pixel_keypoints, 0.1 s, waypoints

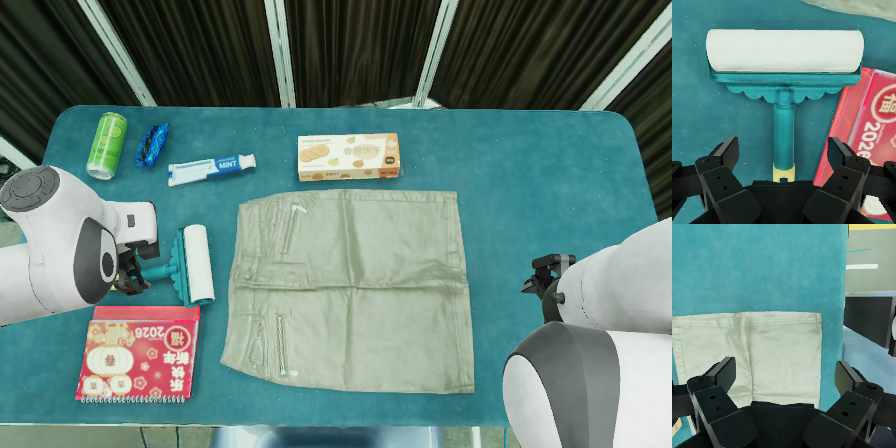R 255 131 556, 0 35 94, -7 94 -35, 85. L -368 74 817, -1 36 93, 23 91 -35, 78. Camera 885, 1 -36 -93

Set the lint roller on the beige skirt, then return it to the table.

L293543568321600562318539555
